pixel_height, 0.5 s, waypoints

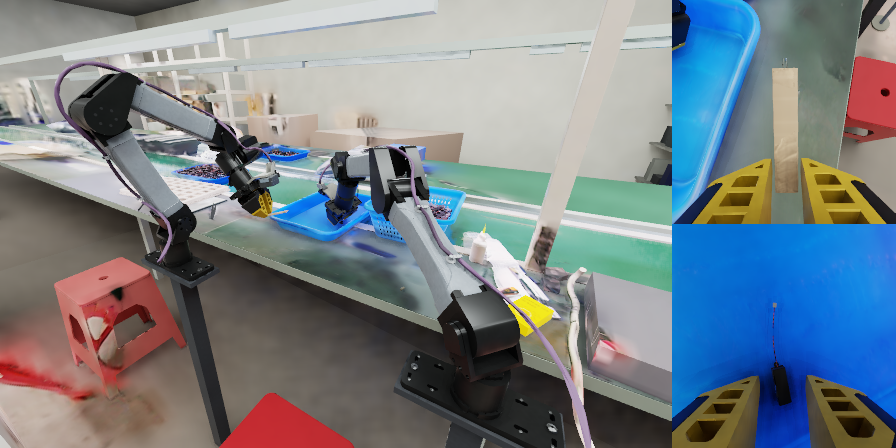R 12 374 890, -13 84 53, 77 -25 59, 29. L -196 299 758, 57 80 -18, -29 -1 -96, 15. Camera 397, 0 40 91, 100 0 0

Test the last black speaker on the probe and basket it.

R340218025500500500473 L266212098500500500485
